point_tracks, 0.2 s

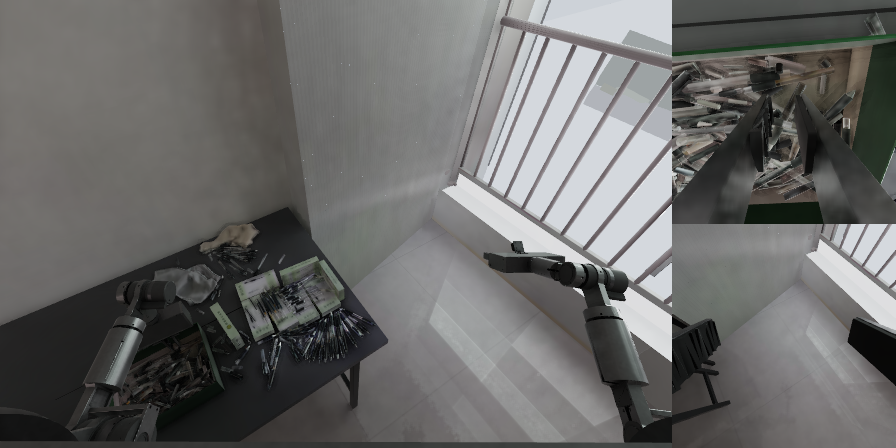R 532 101 1021, 0 -4 100, 100 -1 0, 96. L -509 380 1009, 3 70 71, 88 -35 30, 16. Base. Camera 1055, -3 -70 -72
0: (524.7, 261.8, 0.901)
1: (484.4, 255.9, 1.021)
2: (520.8, 255.6, 1.021)
10: (158.4, 326.7, 0.923)
11: (180.6, 341.9, 1.015)
12: (168.8, 347.2, 1.004)
base: (0.000, 0.000, 0.000)

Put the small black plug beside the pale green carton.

10: (157.4, 326.9, 0.924)
11: (179.6, 342.0, 1.015)
12: (168.1, 347.5, 1.004)
